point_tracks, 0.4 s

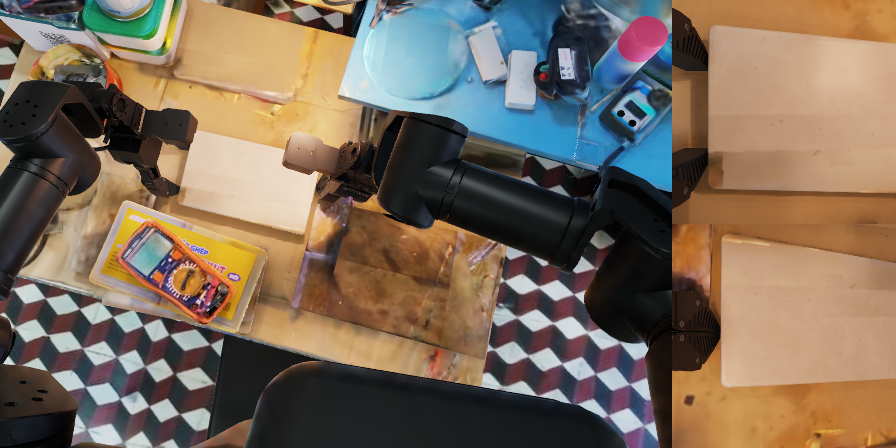R -20 -66 925, -34 9 94, 21 -96 17, 0. L -287 -103 943, 17 21 96, -18 97 -18, 73. Camera 921, 0 -18 -98
0: (348.9, 175.7, 0.813)
1: (323.8, 193.0, 0.923)
2: (326.2, 182.5, 0.927)
10: (146.5, 144.9, 0.828)
11: (175.0, 192.3, 0.935)
12: (186.9, 144.7, 0.952)

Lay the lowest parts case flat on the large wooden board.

0: (341.8, 174.0, 0.801)
1: (315.6, 191.8, 0.911)
2: (318.0, 181.2, 0.914)
10: (150.2, 144.9, 0.822)
11: (179.8, 192.7, 0.928)
12: (191.8, 145.0, 0.945)
